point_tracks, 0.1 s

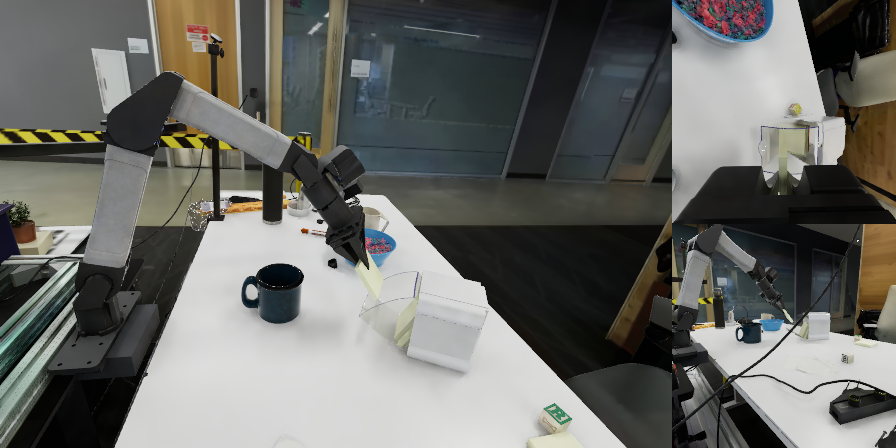R 55 84 665, 56 74 38, 81 -39 -43, 8. Camera 484, 9 -91 -40
0: (329.6, 221.6, 0.619)
1: (357.2, 267.4, 0.671)
2: (369.0, 262.7, 0.659)

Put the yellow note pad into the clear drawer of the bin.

0: (339.8, 235.8, 0.623)
1: (366.8, 279.8, 0.675)
2: (375.3, 276.9, 0.666)
